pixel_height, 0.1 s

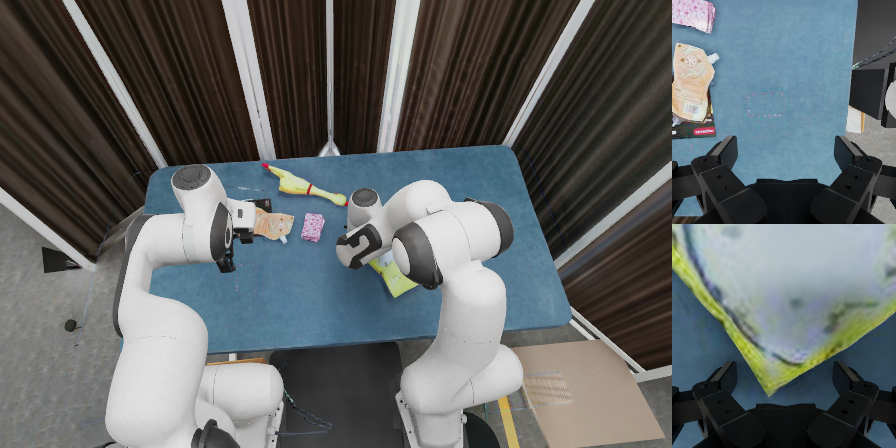R 83 1251 580, 1 100 -1, 5 -1 -100, 85. L -256 942 432, 1 100 0, 6 0 -100, 85. Camera 1262, 0 88 48, 100 0 0

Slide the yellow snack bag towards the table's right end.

R371251018500499501500
